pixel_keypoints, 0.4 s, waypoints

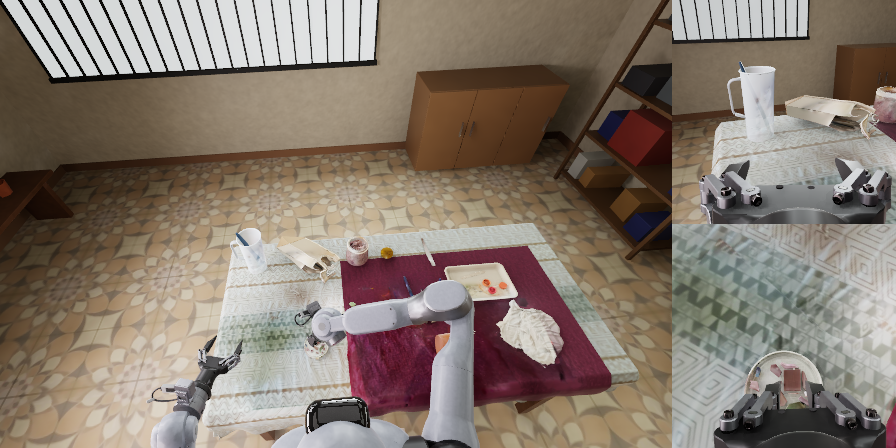R -71 435 1178, -15 47 87, 83 -42 37, 27. L -350 375 1023, 17 -48 86, 99 9 -14, 90. Camera 1193, -2 -68 -73

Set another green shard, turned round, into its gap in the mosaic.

R495643512484660507497648512
